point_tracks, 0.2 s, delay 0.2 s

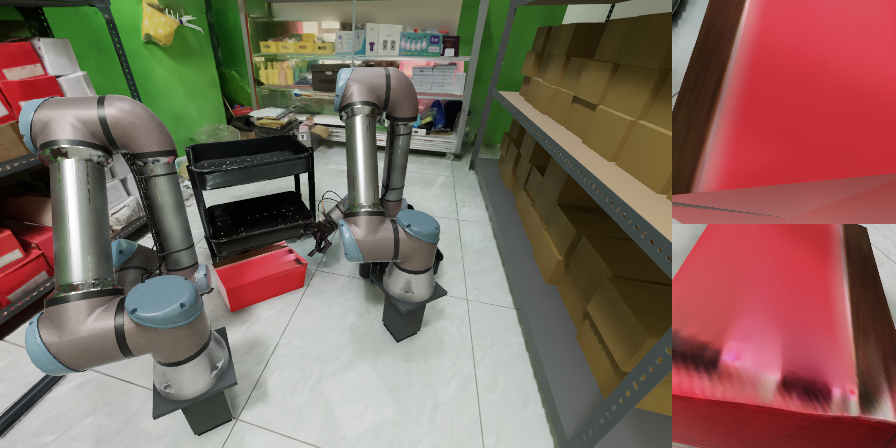R -132 94 1200, -73 66 16, -53 -70 47, 88. L -438 195 1010, 36 40 84, 56 63 -54, 87. Camera 835, 0 -85 -53
0: (324.8, 227.7, 1.181)
1: (309.7, 257.5, 1.175)
2: (296.9, 237.7, 1.226)
10: (178.4, 272.1, 0.909)
11: (212.2, 293.4, 0.982)
12: (201.8, 270.1, 1.039)

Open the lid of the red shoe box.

0: (324.7, 225.2, 1.179)
1: (310.5, 255.4, 1.169)
2: (297.4, 236.7, 1.224)
10: (178.2, 272.2, 0.908)
11: (212.0, 293.5, 0.980)
12: (201.7, 270.2, 1.038)
